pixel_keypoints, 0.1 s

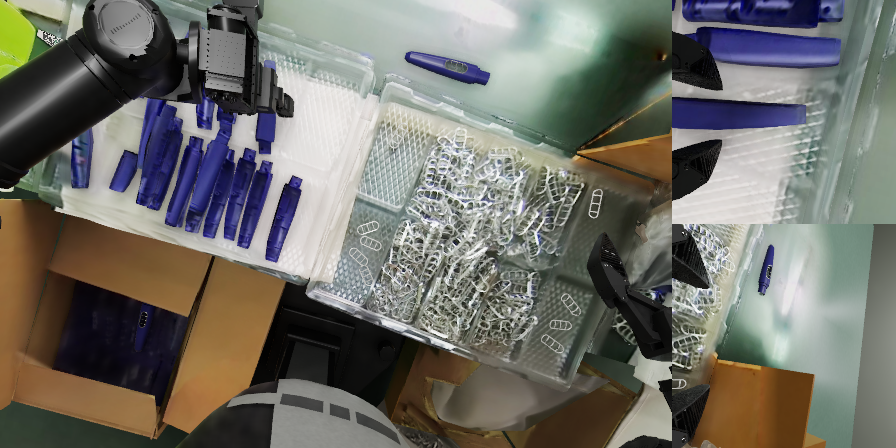R 400 7 480, 2 -85 52, 100 1 -2, 92. L -127 -206 664, 0 -8 100, 100 8 0, 50. Camera 700, 0 8 -100

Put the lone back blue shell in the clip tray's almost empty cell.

L416306500448335500413331500
